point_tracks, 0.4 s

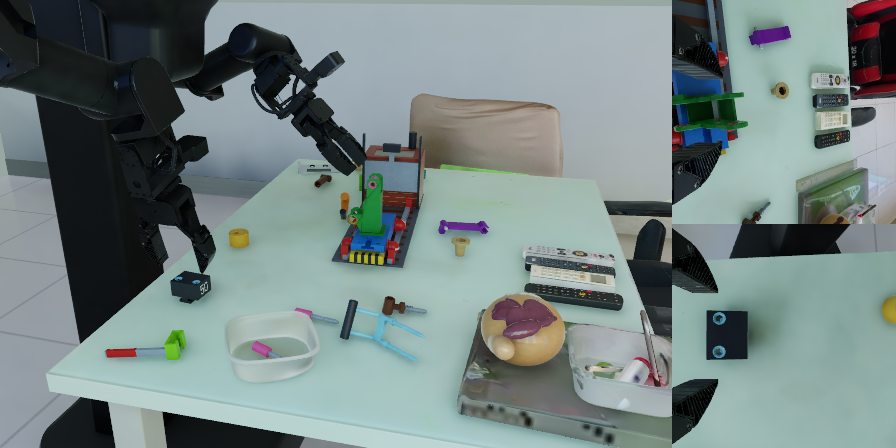R -271 71 1121, 10 81 58, 93 14 -34, 81. L 40 -122 1291, 67 74 3, -35 34 -87, 62. Camera 556, 0 -93 -37
0: (166.6, 208.8, 1.051)
1: (160.1, 259.6, 1.139)
2: (208.2, 268.6, 1.104)
10: (316.2, 120.8, 1.288)
11: (348.9, 169.9, 1.255)
12: (361.7, 159.4, 1.327)

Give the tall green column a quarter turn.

0: (166.5, 208.8, 1.051)
1: (159.7, 259.5, 1.139)
2: (208.3, 268.6, 1.104)
10: (312.0, 140.4, 1.286)
11: (348.5, 188.9, 1.262)
12: (356.4, 177.0, 1.337)
